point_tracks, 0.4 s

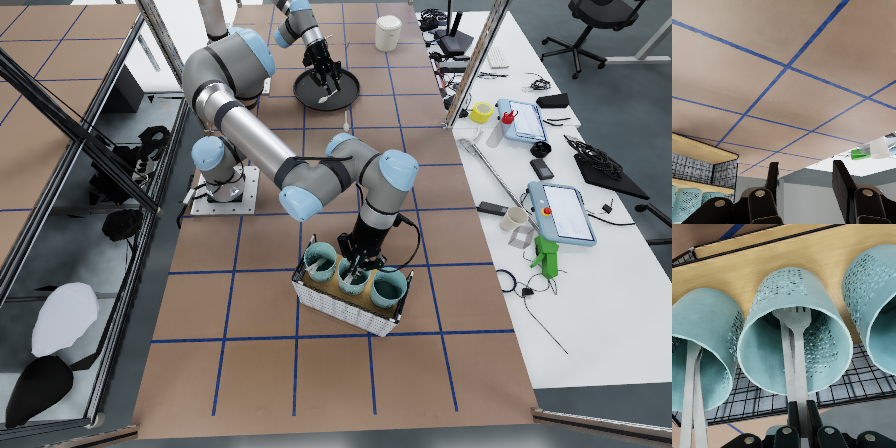R 44 117 743, -25 74 63, 82 50 -27, 9. L -8 -536 1153, 41 86 29, 83 -48 27, 40. Camera 1022, 0 -48 -88
0: (367.8, 236.2, 0.667)
1: (348.4, 266.2, 0.747)
2: (357.8, 272.4, 0.739)
10: (321.2, 59.2, 1.118)
11: (340.1, 87.5, 1.161)
12: (327.6, 92.9, 1.145)

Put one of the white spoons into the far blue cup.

0: (370.7, 229.3, 0.652)
1: (346.5, 256.4, 0.739)
2: (366.2, 269.1, 0.723)
